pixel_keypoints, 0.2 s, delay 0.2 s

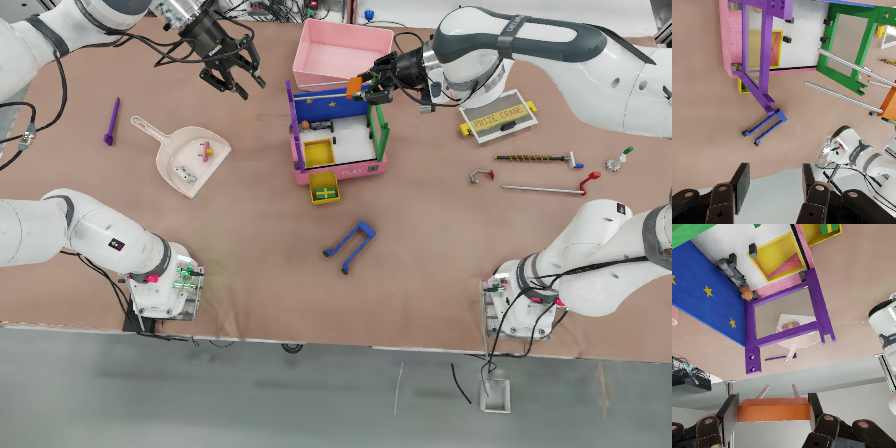R 54 -330 866, -83 7 56, -20 89 -42, 58. L -187 -305 806, 55 55 63, 83 -41 -37, 44. Camera 1090, 1 -32 -95

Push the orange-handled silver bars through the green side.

R596269511548284496546301515 L371237512426281504406314503
